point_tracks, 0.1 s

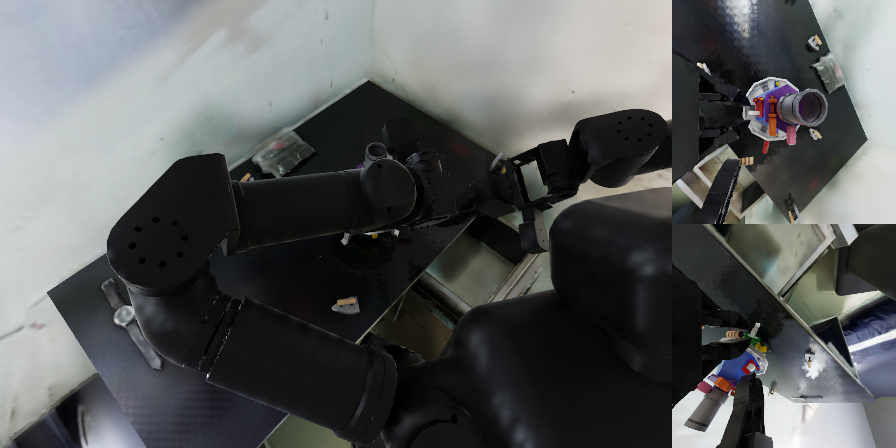R 218 -11 774, -65 34 68, -76 -24 -60, 13. L 105 -22 743, -10 13 99, 98 -17 12, 25. Camera 767, 1 -56 -83
0: (493.4, 196.6, 0.692)
1: (444.4, 220.9, 0.784)
2: (435.1, 217.0, 0.764)
10: (404.9, 201.8, 0.625)
11: (398.5, 211.5, 0.746)
12: (377.3, 215.1, 0.740)

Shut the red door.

0: (491.8, 197.9, 0.687)
1: (441.6, 221.9, 0.776)
2: (435.9, 220.2, 0.764)
10: (404.8, 201.7, 0.625)
11: (398.3, 211.4, 0.746)
12: (377.3, 215.0, 0.740)
